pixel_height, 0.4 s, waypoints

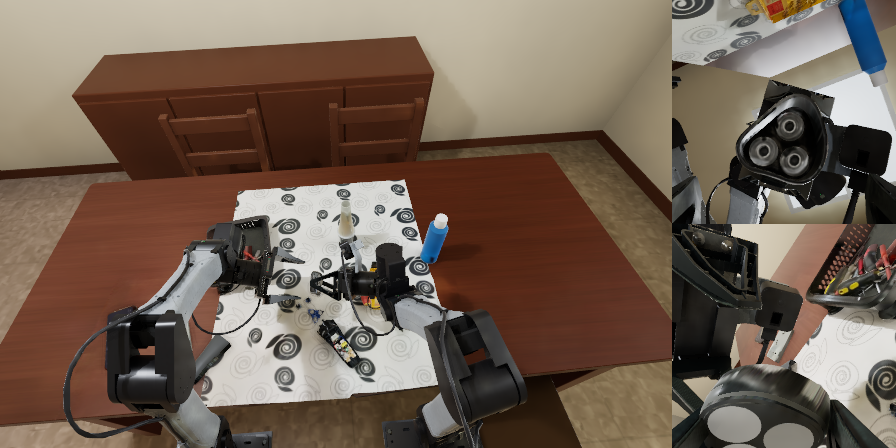R -60 699 381, -97 16 16, 22 78 58, 53. L -112 680 375, 93 36 3, 10 -34 93, 81. Camera 876, -2 78 62, 100 3 0

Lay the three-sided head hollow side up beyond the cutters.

R320281177500500500495 L312282181500499500499
